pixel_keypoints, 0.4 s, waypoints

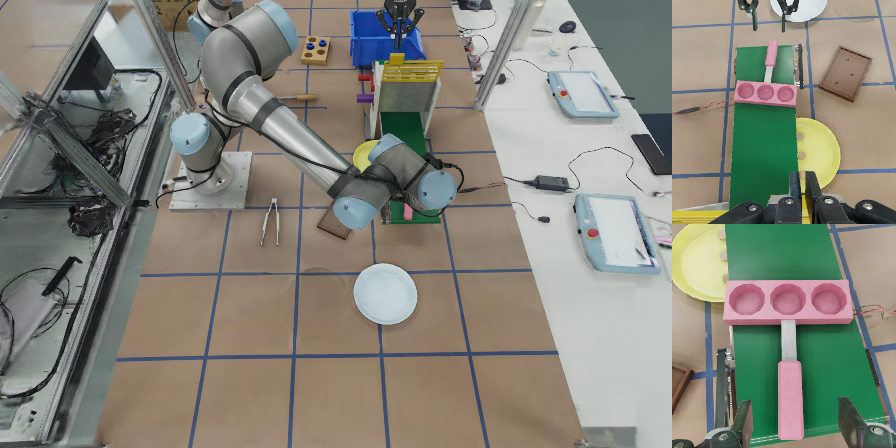R 222 -71 1008, 6 0 100, 99 10 -6, 62. L 172 -501 976, 3 85 53, -100 1 4, 8. Camera 998, -1 -50 -87

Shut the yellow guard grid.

R584459500562461500591466500 L566187518555260522568260522
